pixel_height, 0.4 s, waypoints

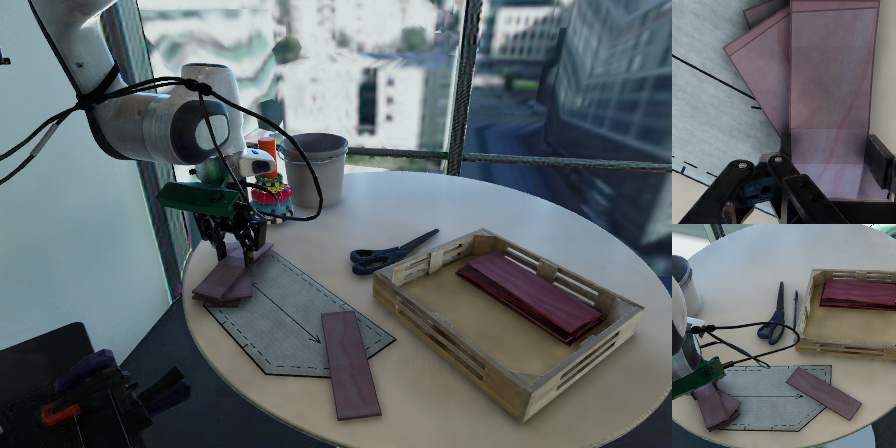R -193 431 661, 0 100 -2, -94 1 35, 55. Camera 463, 0 47 88, 100 1 0

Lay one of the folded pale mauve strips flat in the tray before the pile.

R243205148502490500483
